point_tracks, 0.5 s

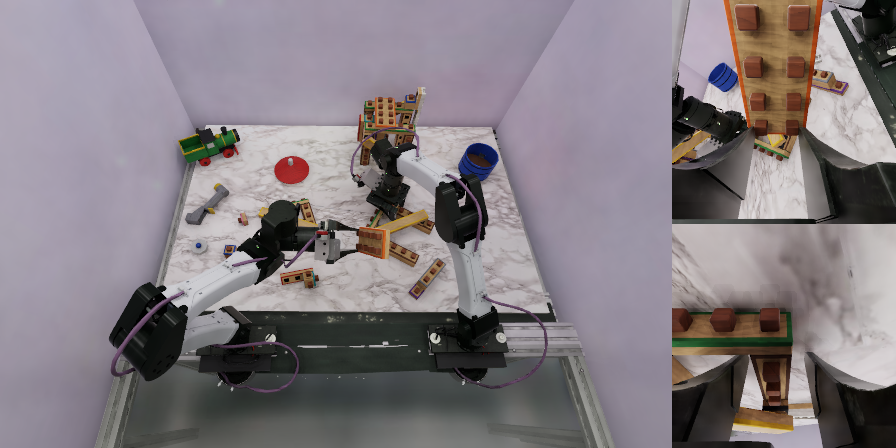R 191 -46 1081, -3 48 88, 49 -76 43, 61. L 44 39 805, 99 5 12, -5 100 2, 45. Camera 939, 2 -48 -87
0: (402.4, 188.9, 0.976)
1: (389.5, 219.4, 1.064)
2: (400.0, 200.9, 1.099)
10: (304.5, 238.0, 0.790)
11: (353.7, 253.4, 0.805)
12: (355.0, 226.5, 0.804)

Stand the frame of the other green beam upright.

0: (402.1, 188.9, 0.976)
1: (393.4, 212.4, 1.077)
2: (395.9, 207.9, 1.085)
10: (304.4, 238.0, 0.790)
11: (354.1, 244.1, 0.805)
12: (354.5, 235.9, 0.805)
